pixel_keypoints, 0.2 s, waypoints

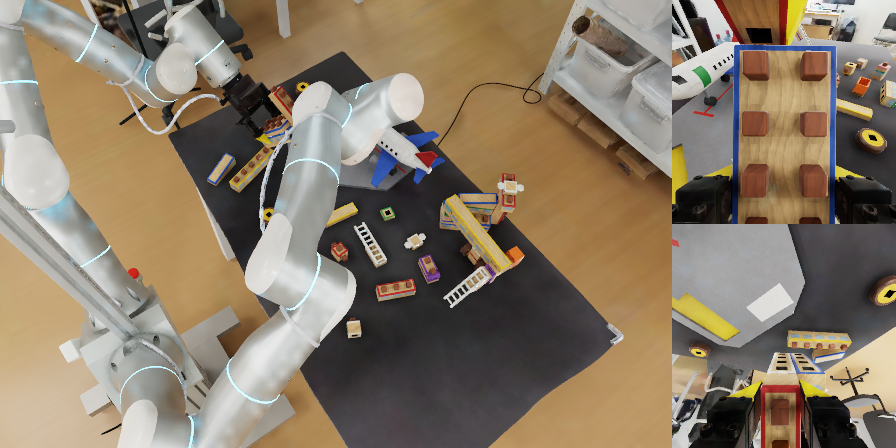R -82 -259 1378, -61 2 79, -53 74 -42, 31. L -172 -253 1467, 59 69 41, -55 72 -42, 63. Camera 1260, 0 -50 -87

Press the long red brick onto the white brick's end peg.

R493344502470350498465358508 L410313498435372504443357492
